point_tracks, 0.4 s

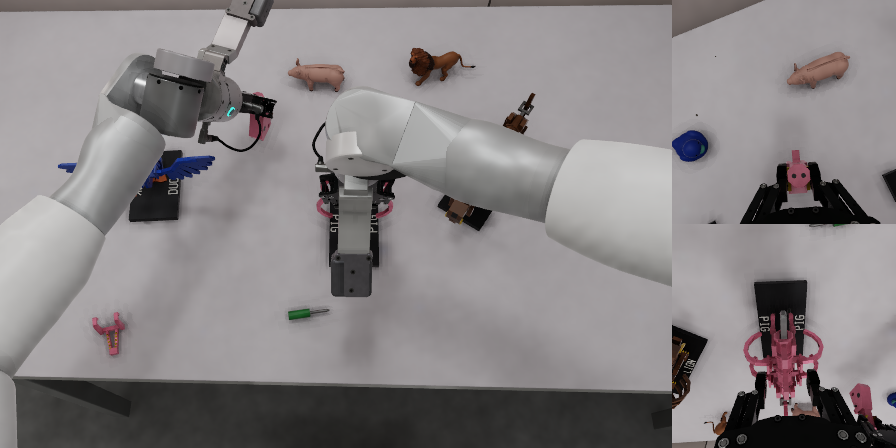R 26 -31 776, 1 22 98, -100 -1 1, 39. L -116 -179 896, 19 -15 97, 94 30 -14, 21. Camera 848, -1 -41 -91
0: (358.2, 172.1, 0.659)
1: (378.9, 200.3, 0.775)
2: (333.1, 200.0, 0.776)
10: (227.9, 98.9, 0.779)
11: (270.2, 107.0, 0.893)
12: (244.7, 99.5, 0.899)

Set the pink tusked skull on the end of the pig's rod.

0: (374.2, 188.6, 0.652)
1: (378.9, 209.5, 0.773)
2: (337.1, 204.7, 0.768)
10: (220.3, 116.9, 0.767)
11: (263.5, 117.5, 0.879)
12: (250.8, 114.9, 0.883)
